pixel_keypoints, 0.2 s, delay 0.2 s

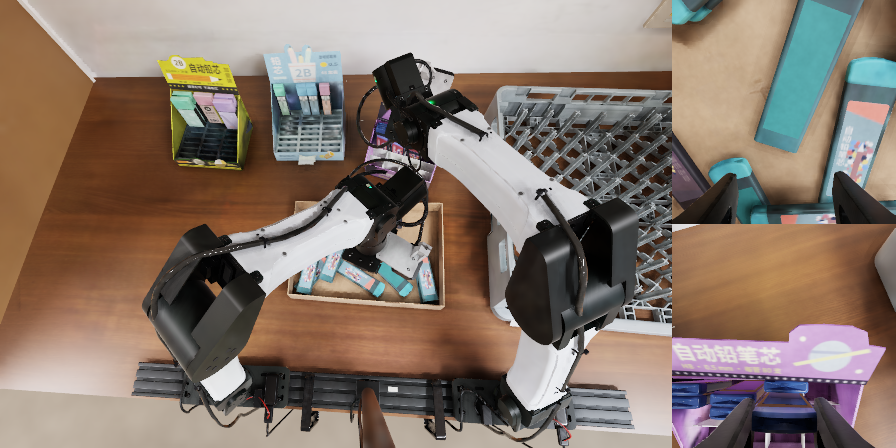R 161 -189 695, 27 -28 92, 93 33 -17, 30. L 71 55 715, 13 33 94, -45 86 -24, 44. Camera 750, -7 -37 -93

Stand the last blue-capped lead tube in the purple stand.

R580356499573348498593357500 L544515517532559517552529511
